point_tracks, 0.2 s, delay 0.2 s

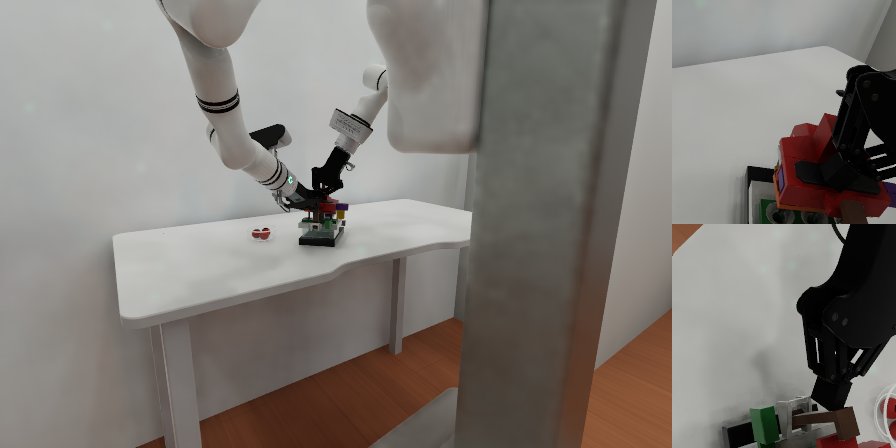R -50 -69 896, -51 84 19, -82 -54 19, 0. L -55 -40 853, 37 30 88, 93 -20 -32, 0. Camera 273, 0 -97 -24
0: (340.1, 156.2, 0.873)
1: (319.6, 199.1, 0.894)
2: (313.3, 195.0, 0.898)
10: (290.0, 188.5, 0.748)
11: (317.5, 206.7, 0.850)
12: (310.1, 208.5, 0.857)

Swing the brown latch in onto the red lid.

10: (290.9, 186.7, 0.758)
11: (317.9, 205.0, 0.860)
12: (310.6, 206.7, 0.866)
